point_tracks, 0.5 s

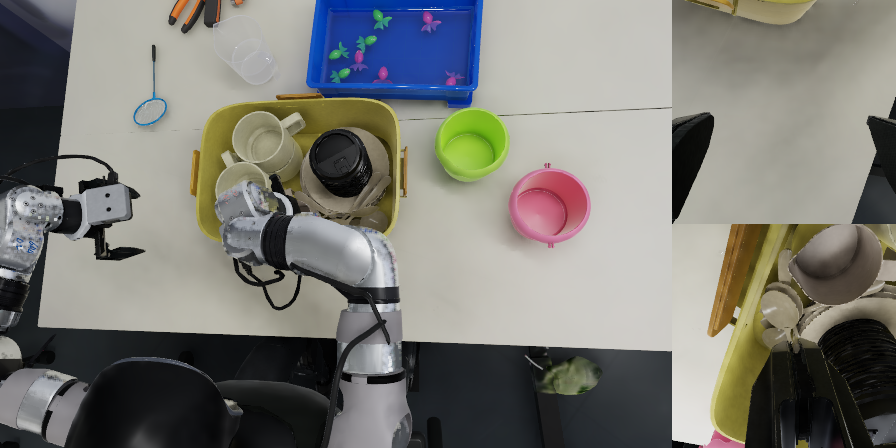R -55 1 759, 35 15 93, -38 -88 29, 4. L -313 0 760, 51 9 86, 18 96 -21, 83. Camera 874, -18 -16 -97
0: (263.4, 211.0, 0.648)
1: (303.4, 231.3, 0.755)
2: (298.0, 217.9, 0.762)
10: (59.5, 215.6, 0.657)
11: (139.0, 256.0, 0.749)
12: (132.9, 192.8, 0.771)

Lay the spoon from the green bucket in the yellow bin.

0: (272.0, 211.6, 0.683)
1: (311.4, 229.0, 0.790)
2: (307.1, 218.2, 0.795)
10: (59.6, 215.8, 0.658)
11: (139.0, 256.1, 0.749)
12: (133.0, 192.9, 0.771)
